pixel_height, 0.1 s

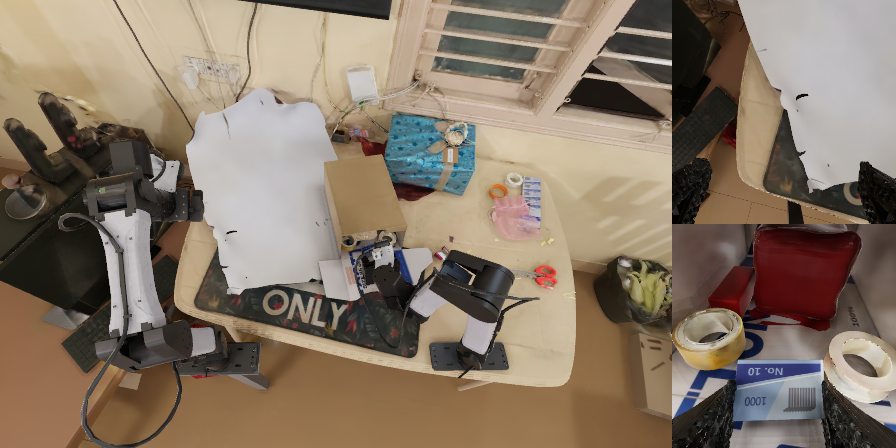R 128 944 443, -25 37 90, 96 -3 28, 53. L -339 678 422, -1 89 45, 100 -1 3, 94. Camera 977, 2 87 50, 100 -2 0

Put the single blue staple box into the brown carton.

R372252038501501502494 L181209299
